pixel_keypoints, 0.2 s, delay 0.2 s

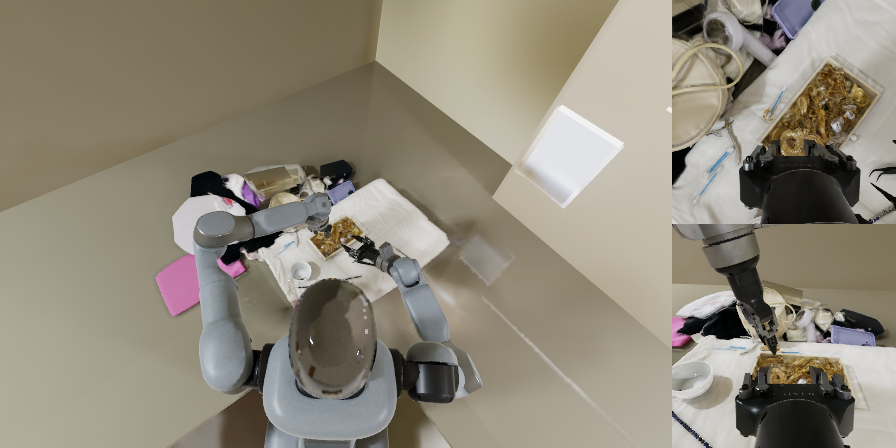R 48 67 1382, -63 -33 70, 73 -56 39, 57. L -59 44 1441, 3 32 95, 97 20 -10, 33. Camera 1297, 2 -55 -83

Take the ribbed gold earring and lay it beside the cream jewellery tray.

R533543500506533502518518498 L498502480506521478498514482
